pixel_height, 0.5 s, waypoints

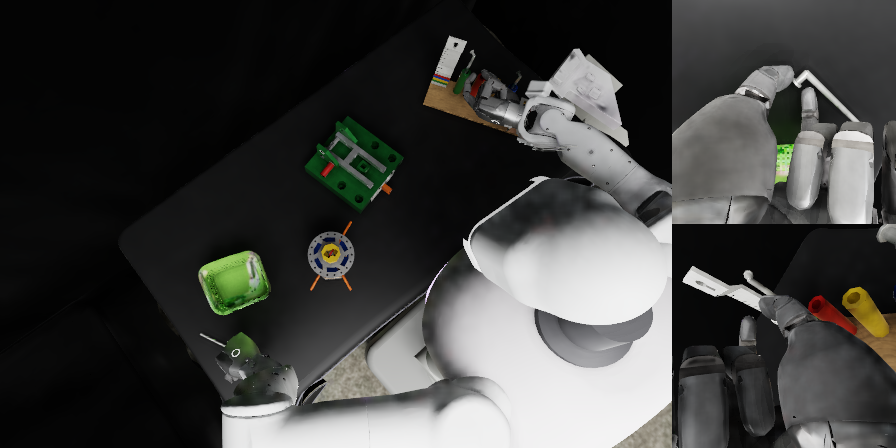R 341 1035 582, -24 7 97, 97 0 24, 14, tips -40 -84 193, -38 -105 192, -22 -78 94, -2 -80 88, 17 -86 79. L -228 1201 -89, -9 98 -19, -91 0 42, 17, tips -49 83 188, -48 109 189, -27 82 91, -7 83 86, 12 89 76. Camera 1208, -1 98 20, 100 1 0

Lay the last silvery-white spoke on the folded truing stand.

R478075172499500501502t500499500i500501500 L250353006500500500483t503505498i502495498
